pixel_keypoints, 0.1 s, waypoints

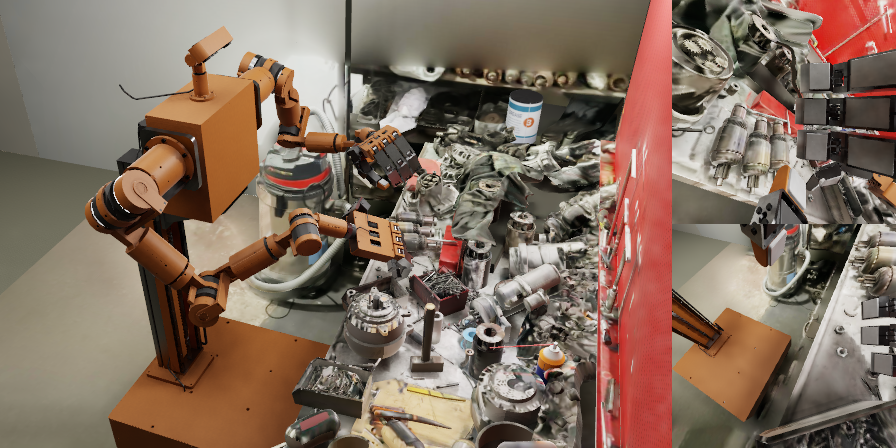R 51 56 1994, -65 27 71, -47 -88 -10, 114, tips -129 -32 146, -224 -160 111, -202 -194 107, -175 -217 84. L 174 -119 2140, 41 82 40, 80 -11 -59, 22, tips -133 67 122, -119 91 119, -95 117 119, -72 141 108. Camera 1281, 0 -83 -56

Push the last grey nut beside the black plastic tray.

R535514494514559490494503488t500499500i499500499m499499499 L541393500560441501551444499t500499501i500500500m500500500
